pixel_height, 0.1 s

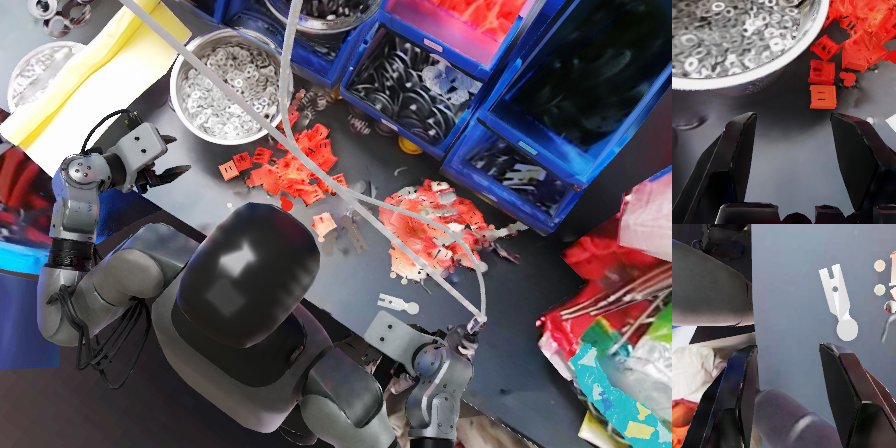R 97 1256 16, -28 93 25, 56 -5 83, 33. L -240 1236 295, 69 63 35, 46 -1 -89, 43. Camera 1324, 0 99 15, 100 0 0

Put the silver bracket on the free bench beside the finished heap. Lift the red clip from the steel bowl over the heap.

R393326057491482495499 L191166066499501503498
